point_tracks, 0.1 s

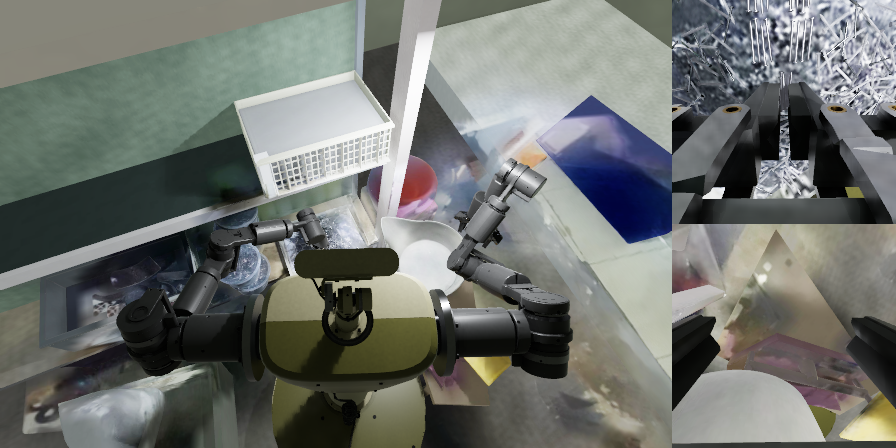R 454 46 1241, 5 55 83, 73 55 -40, 78. L -65 100 1489, 9 38 92, 90 36 -24, 5. Camera 1387, -2 -50 -86
0: (483.1, 217.4, 1.141)
1: (460.1, 229.7, 1.261)
2: (486.1, 246.3, 1.222)
10: (315.5, 238.9, 1.378)
11: (322.6, 250.4, 1.486)
12: (316.9, 248.0, 1.492)

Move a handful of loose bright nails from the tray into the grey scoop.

0: (483.0, 217.4, 1.141)
1: (460.1, 229.8, 1.261)
2: (486.1, 246.3, 1.222)
10: (315.5, 238.6, 1.378)
11: (321.9, 249.8, 1.487)
12: (317.4, 247.9, 1.491)
